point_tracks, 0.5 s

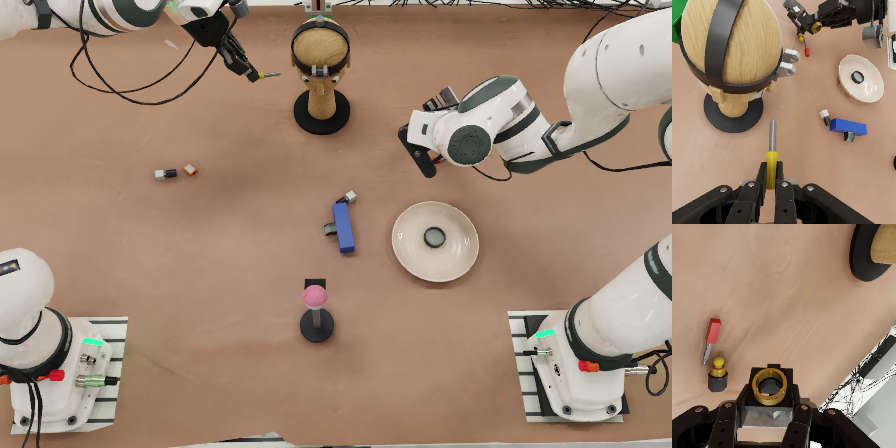R 241 -236 1157, 4 -30 95, -59 -77 -22, 44. L -179 -319 1052, 50 47 73, 26 72 -64, 13. Camera 1072, 1 -42 -91
0: (448.0, 129.3, 1.043)
1: (446.4, 134.3, 1.164)
2: (431.5, 111.9, 1.150)
10: (213.4, 31.6, 0.965)
11: (253.0, 78.2, 1.042)
12: (250.7, 70.1, 1.063)

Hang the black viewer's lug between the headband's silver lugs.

0: (408.7, 126.5, 0.996)
1: (402.4, 122.9, 1.112)
2: (403.8, 112.5, 1.104)
10: (245.6, 20.1, 0.975)
11: (279.6, 69.8, 1.049)
12: (280.3, 64.4, 1.062)
